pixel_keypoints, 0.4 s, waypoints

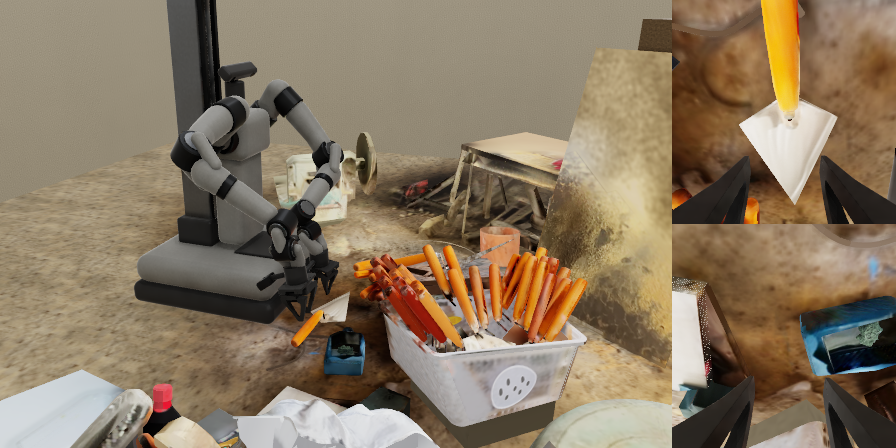R -83 229 1564, 17 94 28, 34 -33 88, 44. L -45 197 1846, 5 90 44, -84 -20 50, 44. Camera 941, 0 -94 -34

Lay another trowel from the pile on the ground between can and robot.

R459569500462642498474623502 L483545499475592500495602498
